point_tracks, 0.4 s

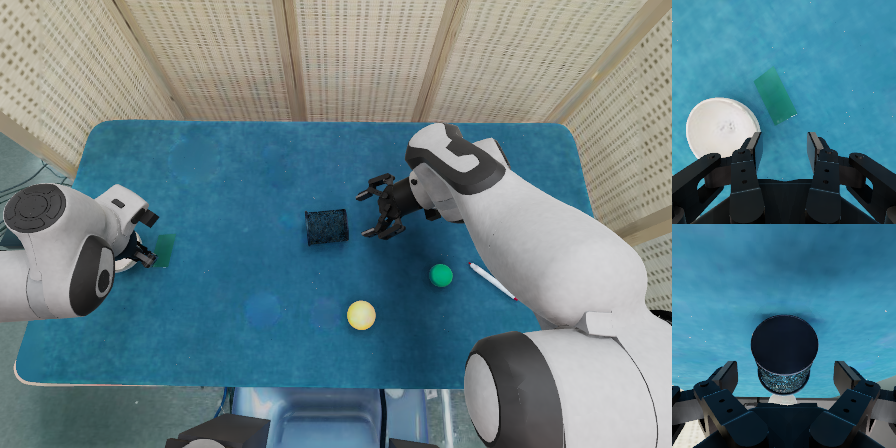R 63 -19 859, -74 33 59, 13 92 -36, 85. L -417 57 768, -13 24 96, 85 53 -2, 41. Camera 884, 0 -36 -93
0: (405.8, 196.8, 0.788)
1: (359.4, 196.0, 0.878)
2: (366.2, 236.5, 0.840)
10: (112.9, 240.0, 0.652)
11: (151.4, 258.8, 0.767)
12: (127.4, 243.4, 0.769)

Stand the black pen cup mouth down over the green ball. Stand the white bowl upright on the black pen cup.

10: (102.5, 242.9, 0.672)
11: (139.7, 262.9, 0.785)
12: (116.3, 247.8, 0.786)
